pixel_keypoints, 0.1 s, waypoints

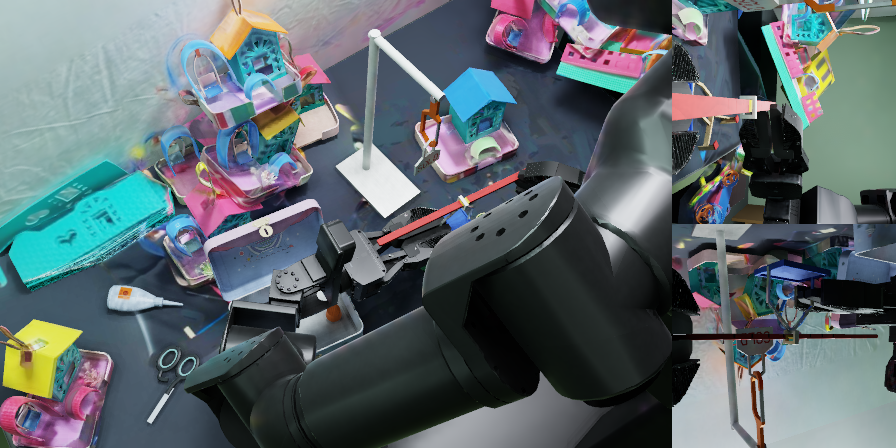R 275 -64 1070, -95 -30 9, 7 -50 -86, 4. L 148 5 1068, 87 -39 31, 49 77 -41, 3. Camera 1084, 0 -46 -89

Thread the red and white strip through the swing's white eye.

R770470499687440498691428502 L532554502606511503600496502
